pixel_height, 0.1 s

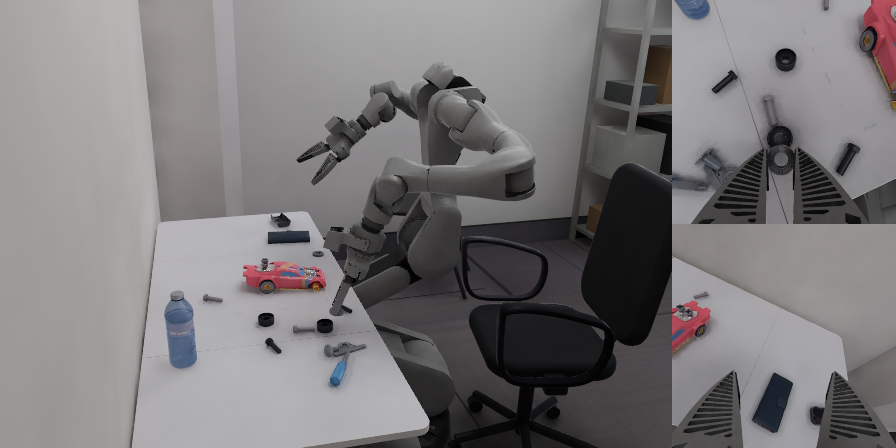R -100 557 2057, -76 64 -8, -40 -37 84, 119. L 0 757 1449, -36 93 4, 13 1 99, 34. Camera 829, 0 34 94, 100 0 0

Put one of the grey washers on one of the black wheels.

L332306071502493503493
